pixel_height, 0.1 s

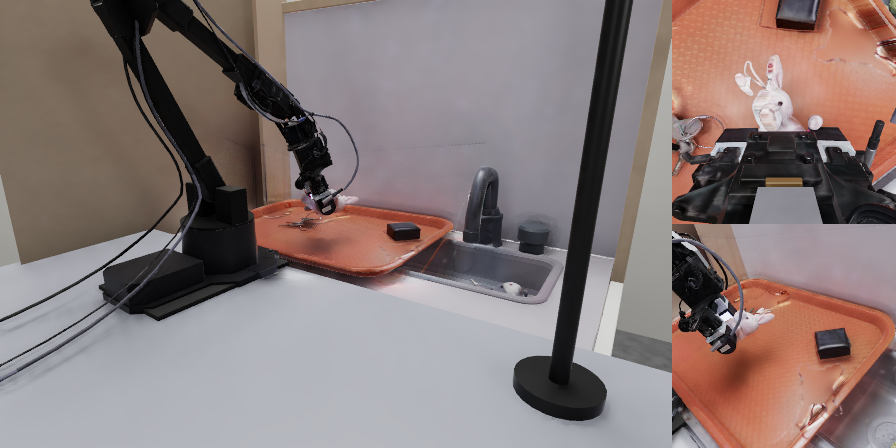R -26 179 722, 32 94 8, 30 -2 -95, 32. Camera 257, 0 29 96, 100 1 0

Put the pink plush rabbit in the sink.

R322203079501500500493
